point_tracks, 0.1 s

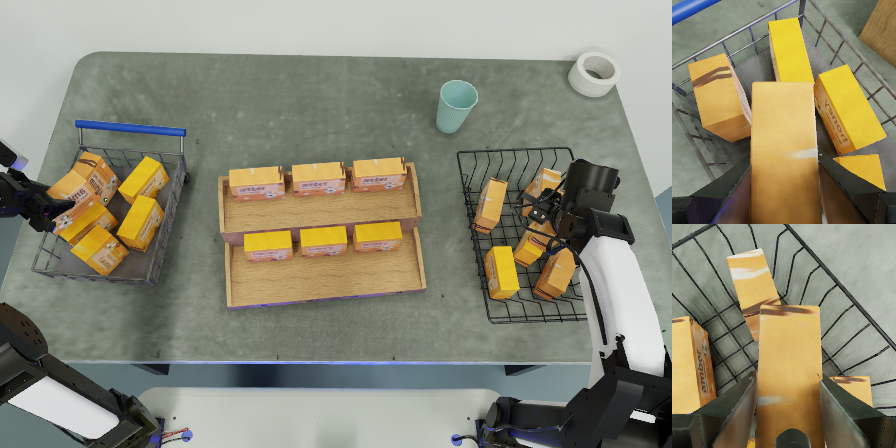R 404 -15 829, 30 -9 95, 83 51 -22, 34. L -466 -42 776, 34 -6 94, 80 55 -25, 34. Camera 883, 3 -43 -90
0: (571.3, 221.0, 0.715)
1: (545.2, 208.4, 0.835)
2: (573.0, 223.3, 0.823)
10: (-13.8, 200.1, 0.664)
11: (71.5, 207.5, 0.769)
12: (51.0, 190.6, 0.783)

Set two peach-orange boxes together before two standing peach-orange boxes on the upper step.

0: (560.8, 224.5, 0.710)
1: (534.4, 211.3, 0.829)
2: (556.0, 220.0, 0.823)
10: (-8.3, 197.6, 0.658)
11: (74.3, 203.7, 0.765)
12: (59.8, 190.5, 0.775)
